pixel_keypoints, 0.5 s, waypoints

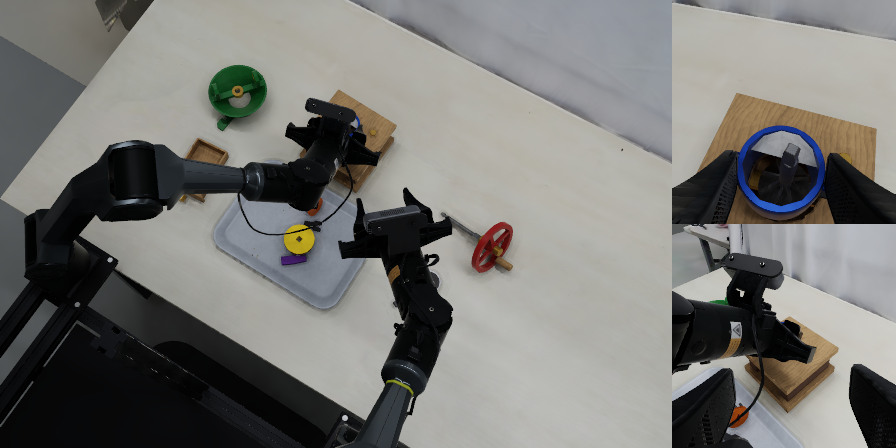R 72 -31 1107, -20 -72 66, 98 -21 7, 65. L 13 -171 1302, 26 -50 83, 94 32 -10, 51. Camera 1307, 0 -31 -95

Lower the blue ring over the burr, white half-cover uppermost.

R569559500519477500576460500 L490401508524367508492351508
